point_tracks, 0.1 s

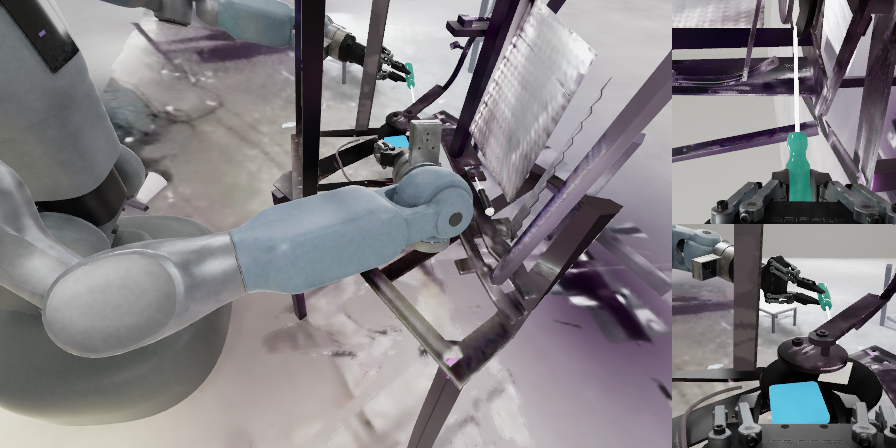R 126 -167 700, 1 -47 88, 100 -1 -2, 61. L 182 -372 873, 82 52 -24, -12 57 82, 18. Camera 1026, 0 -67 -74
0: (408.2, 160.3, 0.594)
1: (378.1, 142.2, 0.701)
2: (418.1, 141.6, 0.699)
10: (367.7, 58.1, 0.901)
11: (405.6, 83.9, 0.888)
12: (410.0, 70.1, 0.857)

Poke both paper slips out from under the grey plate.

0: (409.1, 161.1, 0.595)
1: (378.0, 142.9, 0.701)
2: (418.1, 141.7, 0.700)
10: (367.7, 57.8, 0.901)
11: (406.7, 80.3, 0.880)
12: (408.9, 73.1, 0.864)
